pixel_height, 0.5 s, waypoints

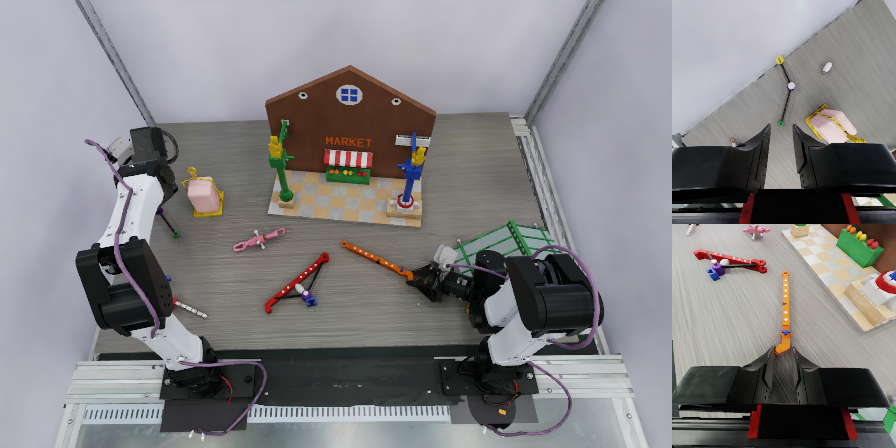R 168 947 395, -84 28 47, 48 -2 88, 24. L -450 818 543, -58 72 37, 57 3 82, 32. Camera 966, -2 87 50, 100 2 0

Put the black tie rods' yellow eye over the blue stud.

R413277019500500500476 L146194083511454518501
